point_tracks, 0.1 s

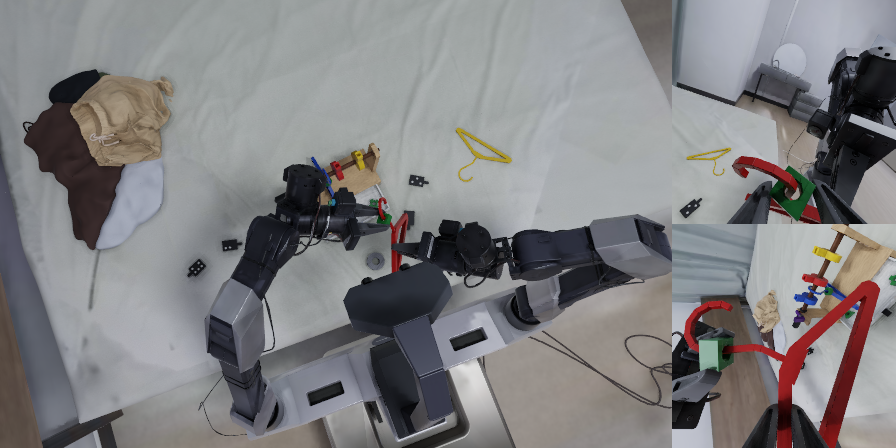R 125 49 904, -85 -11 52, 45 37 81, 9. L 87 -8 880, 93 0 36, 21 82 -54, 29. Camera 1302, 0 -15 -99
0: (458.1, 257.7, 0.841)
1: (396.2, 246.2, 0.892)
2: (401.1, 251.0, 0.915)
10: (322.5, 219.7, 0.838)
11: (384.2, 230.2, 0.867)
12: (377.6, 209.5, 0.894)

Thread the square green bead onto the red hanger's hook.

0: (455.6, 256.1, 0.828)
1: (393.8, 245.1, 0.882)
2: (397.2, 248.5, 0.898)
10: (322.5, 219.8, 0.838)
11: (382.2, 224.0, 0.875)
12: (379.5, 215.6, 0.886)
